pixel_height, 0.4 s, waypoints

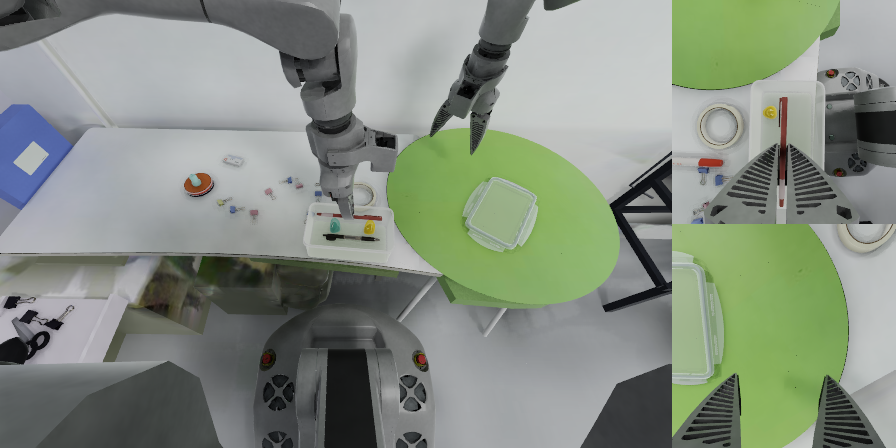R 318 498 589, 6 99 8, -80 0 60, 106. L 29 491 344, 13 99 1, -9 2 -100, 9. Base. Head 0 57. Camera 607, 0 84 54, 100 0 0

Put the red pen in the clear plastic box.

R453141110500500500501 L348235053498500502493 B500500500
